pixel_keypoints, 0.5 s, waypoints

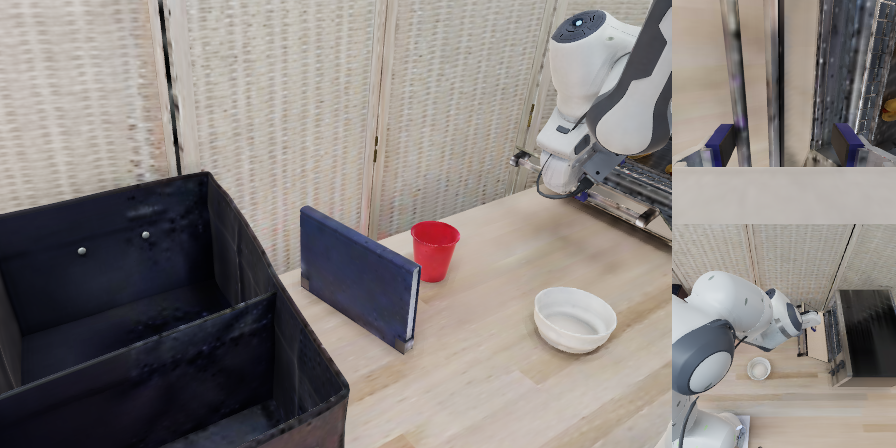R 442 -81 980, 40 62 68, 74 -65 16, 80. Camera 560, 3 -86 -50

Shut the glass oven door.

R782295496774398498801359493
